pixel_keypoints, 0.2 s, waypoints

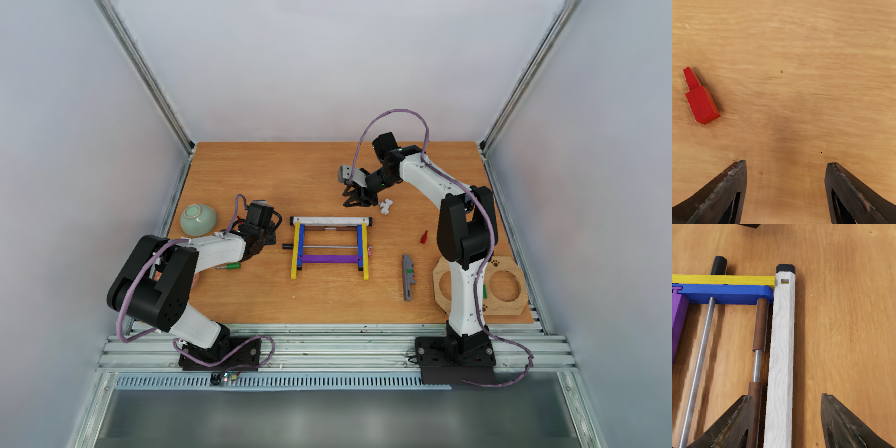R 32 -75 890, -72 38 58, -3 -86 52, 36. L -239 18 937, -16 -15 98, 99 -6 15, 44. Camera 858, 0 -51 -86

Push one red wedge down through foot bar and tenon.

R543435500511472503510453498 L422524509428499500407509493
